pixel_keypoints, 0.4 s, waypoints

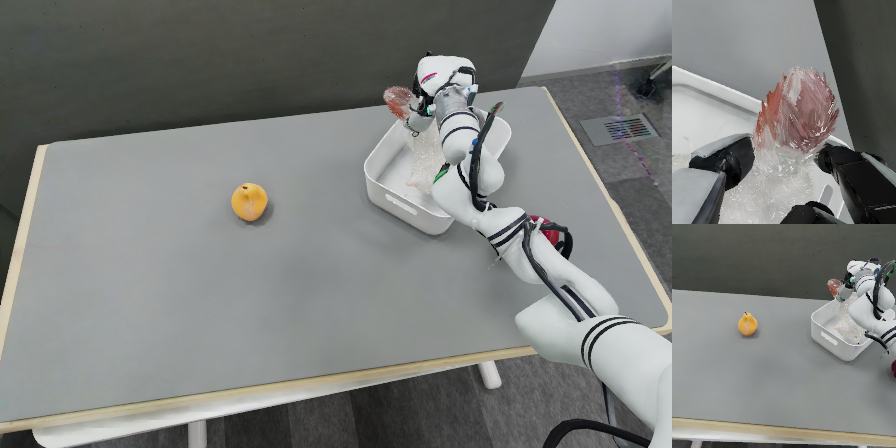R 149 -219 828, -17 17 97, 18 -96 20, 39, tips 22 38 153, 20 103 163, 0 67 90, -19 65 80, -38 66 75. Camera 758, 0 -49 -87

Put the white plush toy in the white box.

R601286504576339508577326499t500500500i500500500
